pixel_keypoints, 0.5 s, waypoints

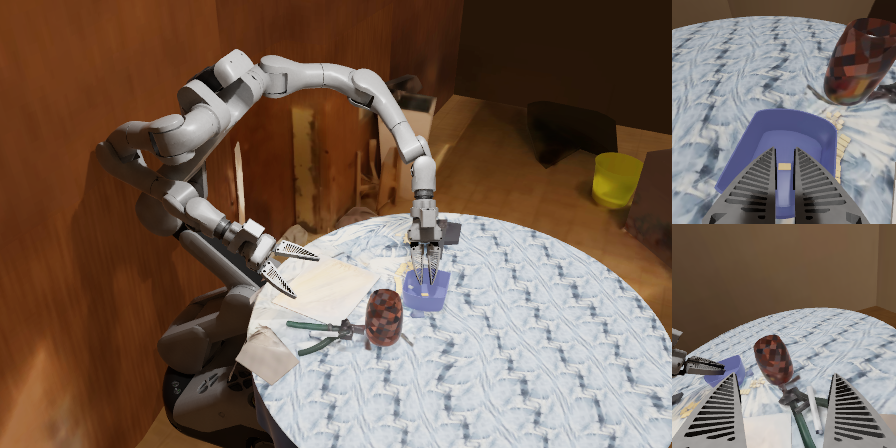R -82 140 1682, 87 50 -5, -45 72 -53, 119. L 267 166 1868, 1 99 -12, -100 1 -1, 23. Camera 1255, 0 -83 -56

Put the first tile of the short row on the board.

L587464476582525475594525475
